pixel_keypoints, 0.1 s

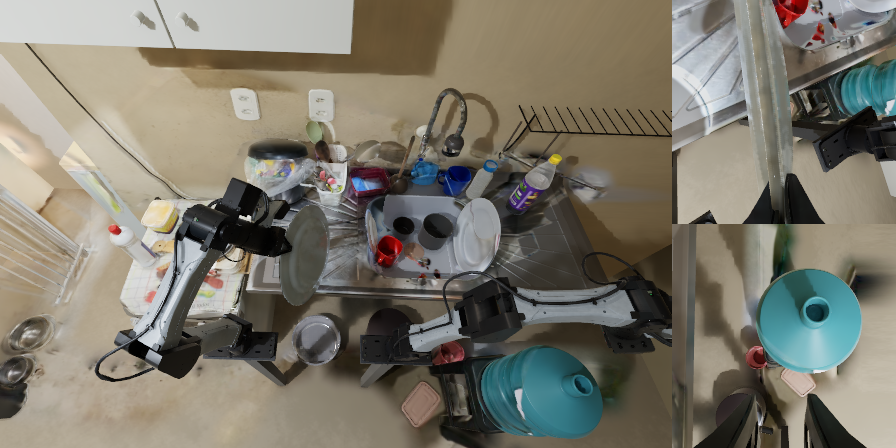R 642 256 711, 48 49 73, -3 84 -54, 25. L -121 57 759, 54 27 80, 82 7 -57, 4. Camera 1098, 2 -54 -84

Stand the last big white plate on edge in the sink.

R788646500772649502783683497 L427510503461532509457528503
